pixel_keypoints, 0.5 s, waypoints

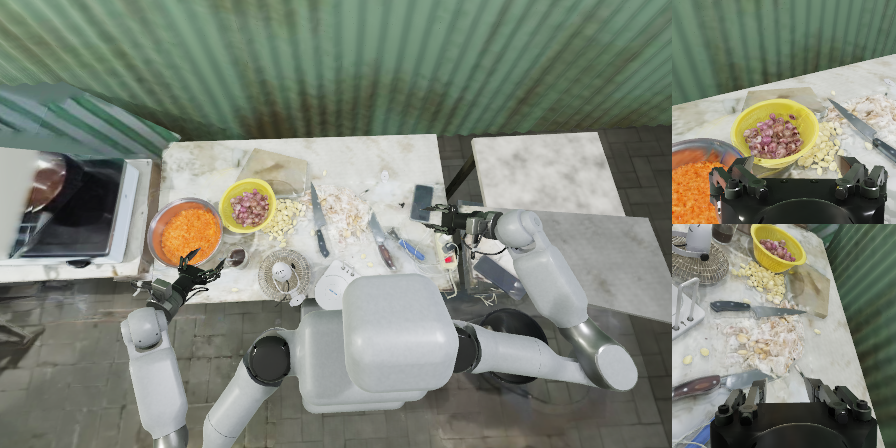R 276 -24 1067, -60 -12 79, 1 -99 -14, 40. L -391 94 1062, 29 -56 78, 94 33 -11, 88. Camera 1308, -1 -31 -95

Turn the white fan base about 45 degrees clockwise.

R579491501559513510545487503
